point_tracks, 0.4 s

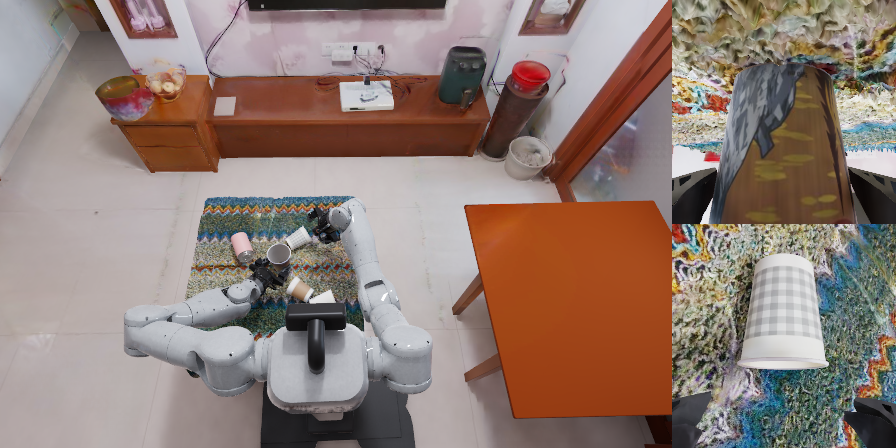R -78 21 1457, -51 24 83, -51 -86 -6, 79. L -215 147 1430, 44 -43 79, -88 -41 26, 69. Camera 1362, -1 -51 -86
0: (331.3, 221.9, 1.358)
1: (322.6, 240.1, 1.460)
2: (309.8, 218.6, 1.454)
10: (262.2, 278.9, 1.335)
11: (271.0, 257.1, 1.442)
12: (290.3, 267.0, 1.419)

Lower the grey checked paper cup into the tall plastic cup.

0: (326.3, 223.9, 1.383)
1: (318.3, 241.8, 1.486)
2: (305.3, 220.9, 1.479)
10: (262.2, 278.8, 1.335)
11: (271.3, 257.1, 1.442)
12: (290.1, 266.8, 1.419)
